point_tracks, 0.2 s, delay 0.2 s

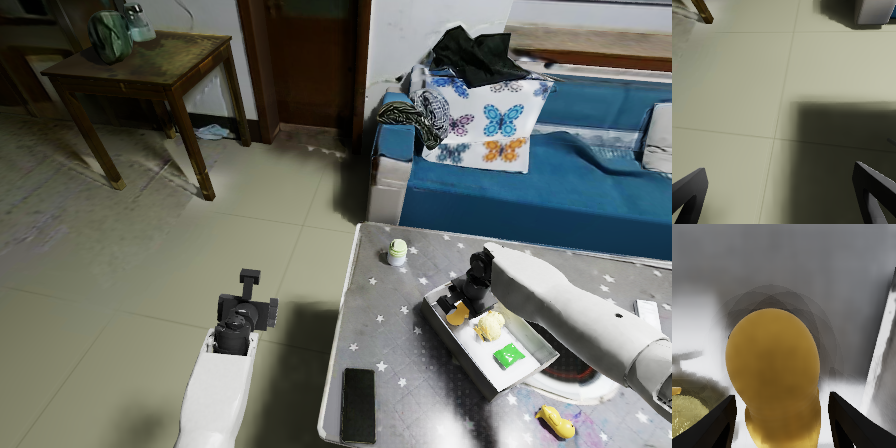R 354 233 915, -1 70 72, -44 -65 62, 55. L -211 195 839, -6 -11 99, 99 13 8, 89. Base. Camera 856, 0 -69 -72
0: (477.9, 283.9, 0.829)
1: (473.8, 319.8, 0.892)
2: (455.3, 297.9, 0.939)
10: (242.4, 320.5, 0.720)
11: (274.3, 303.8, 0.843)
12: (230.8, 298.9, 0.834)
base: (0.000, 0.000, 0.000)

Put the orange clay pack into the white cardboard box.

0: (477.4, 284.4, 0.829)
1: (473.6, 320.3, 0.892)
2: (454.9, 298.4, 0.939)
10: (242.4, 320.4, 0.719)
11: (274.5, 303.7, 0.843)
12: (230.7, 298.8, 0.834)
